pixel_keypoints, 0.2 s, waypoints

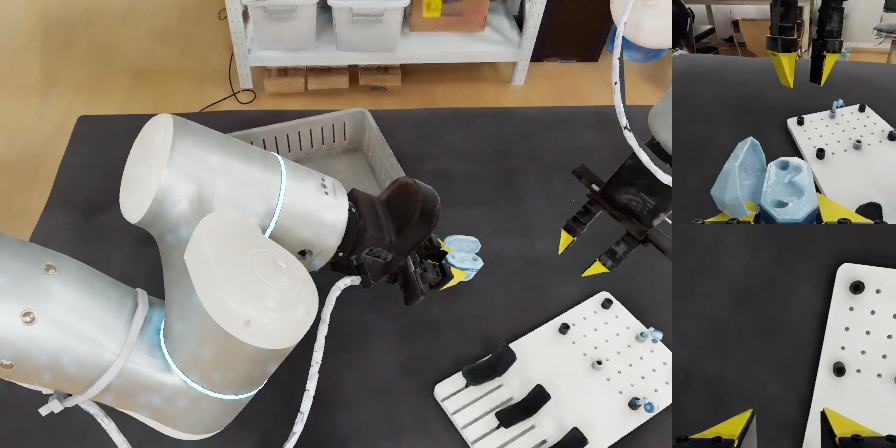R 292 40 679, -24 61 75, 62 69 -36, 33. L 137 53 670, 80 27 53, 19 74 -65, 23. Camera 681, -1 -66 -75

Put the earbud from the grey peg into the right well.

R854501498769569498803606509 L539530498617577511612557489
